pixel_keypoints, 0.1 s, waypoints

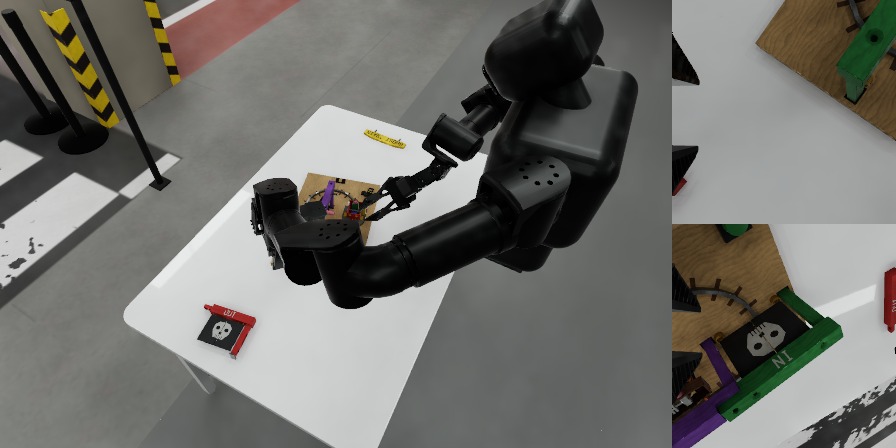R 82 -28 1201, -76 48 43, -51 -86 6, 26. L -166 101 1109, -13 60 79, 36 77 -52, 39. Camera 1082, 0 -63 -78

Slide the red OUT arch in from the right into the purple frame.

R561453500533498500523474500 L434530495433584492430552498
